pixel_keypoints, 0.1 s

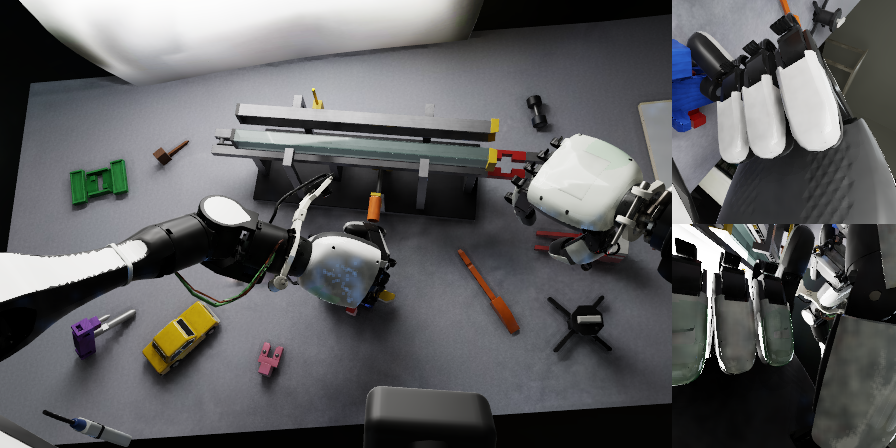R 247 10 688, -49 61 62, 63 74 -24, 30, tips 48 101 69, 50 46 74, 23 76 8, 36 74 -7, 49 74 -22. L 32 42 828, 17 22 96, 88 41 -25, 20, tips 27 -102 63, 26 -55 65, 13 -81 3, 28 -79 -10, 44 -78 -23. Camera 852, -11 -29 -95

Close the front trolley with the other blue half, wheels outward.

R785410500690487501722537499t500500500 L509521504528549506516541500t500500500i500501500
